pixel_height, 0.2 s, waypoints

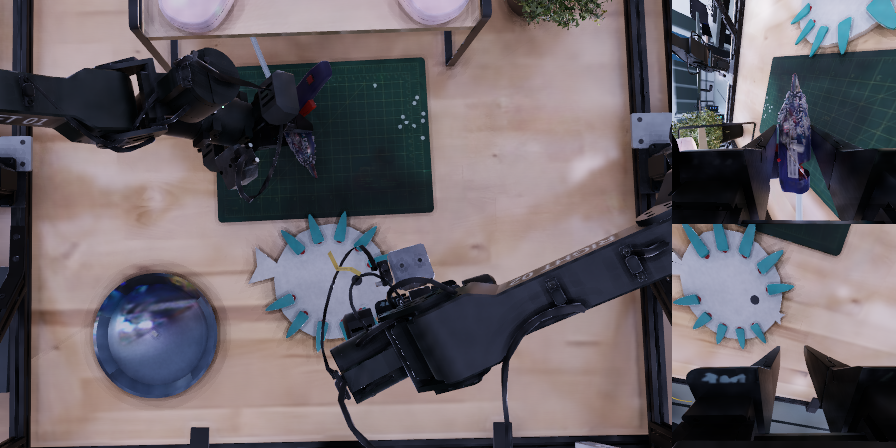R 95 757 -65, 0 100 0, 96 0 28, 26. L -55 769 162, 76 66 -3, -63 72 -29, 33. Camera 844, 0 100 6, 100 0 0

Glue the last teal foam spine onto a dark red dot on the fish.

R483283091500502500501 L295134075500500500467
